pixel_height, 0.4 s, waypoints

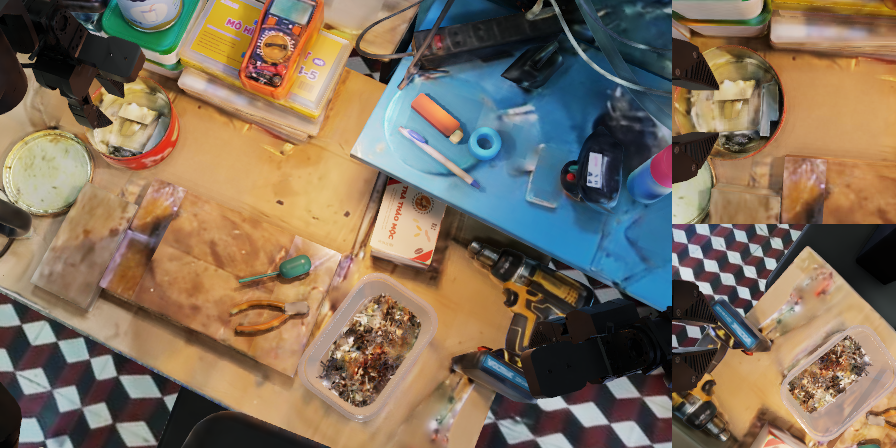R 267 884 55, -17 98 -4, -26 -1 97, 22. L -352 976 440, 3 100 3, -34 4 -94, 41. Camera 1108, 0 97 25, 100 0 0

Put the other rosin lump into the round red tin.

R546354225500500500501 L104095159496500504501
